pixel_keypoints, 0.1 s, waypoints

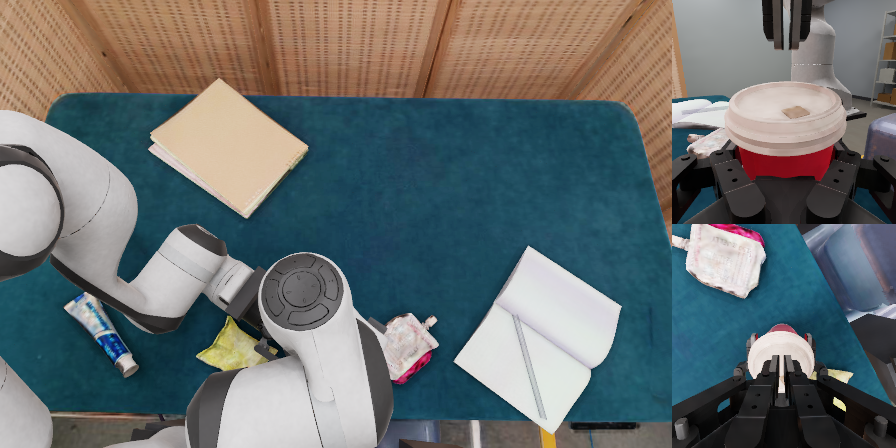R -26 178 666, 1 38 93, -55 77 -31, 6. L -27 214 759, 83 53 -17, -55 77 -31, 67. Camera 861, 0 -37 -93

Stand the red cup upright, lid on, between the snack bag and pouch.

R480655500489661501477685499 L428625498469718497499649499
